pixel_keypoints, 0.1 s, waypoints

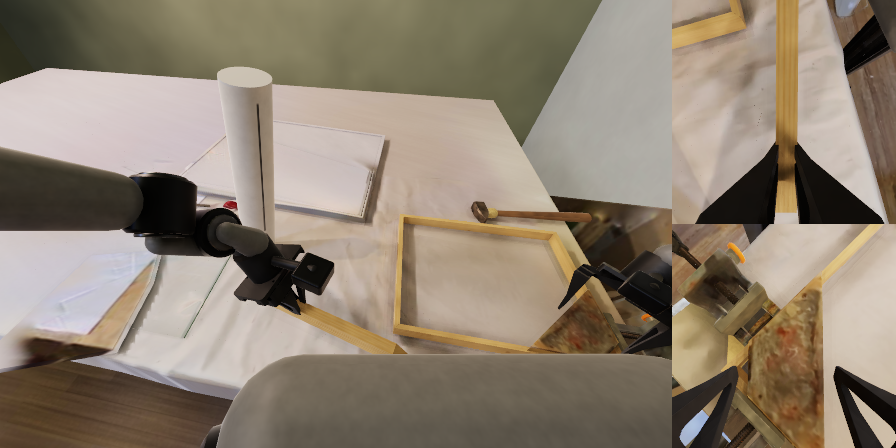R 418 164 439, -44 81 38, -54 -58 61, 89. L -63 133 443, 40 76 52, -43 65 -62, 13. Base. Camera 495, 1 -70 -71

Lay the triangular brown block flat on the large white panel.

R816574514 L396536522432623522443603513 B500500500
